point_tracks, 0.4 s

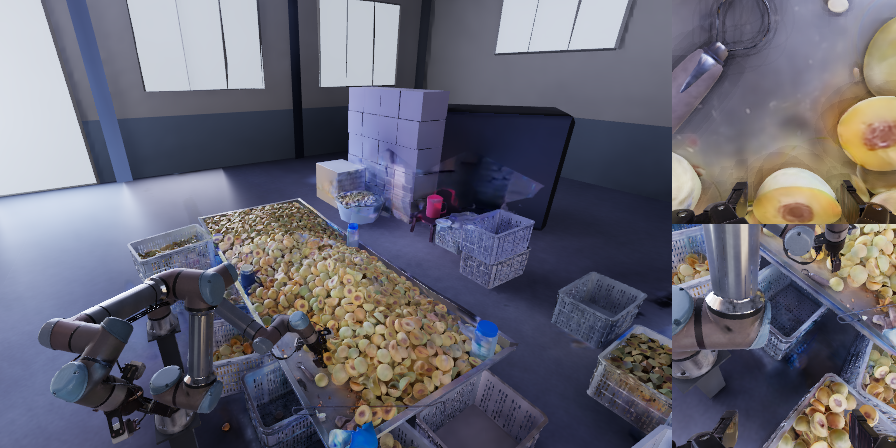R -512 545 975, 29 63 71, 93 -2 -36, 87. L -47 653 1616, 40 77 49, 13 -58 81, 76. Camera 1685, 0 -91 -41
0: (129.9, 400.5, 0.889)
1: (146.8, 407.9, 0.994)
2: (174.1, 414.5, 0.955)
10: (315.8, 344.4, 1.557)
11: (327.8, 350.5, 1.655)
12: (324.9, 368.5, 1.577)

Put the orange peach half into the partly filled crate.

0: (129.9, 400.5, 0.889)
1: (146.8, 407.8, 0.994)
2: (174.1, 414.5, 0.955)
10: (316.1, 344.5, 1.560)
11: (328.1, 350.7, 1.658)
12: (325.2, 368.5, 1.580)
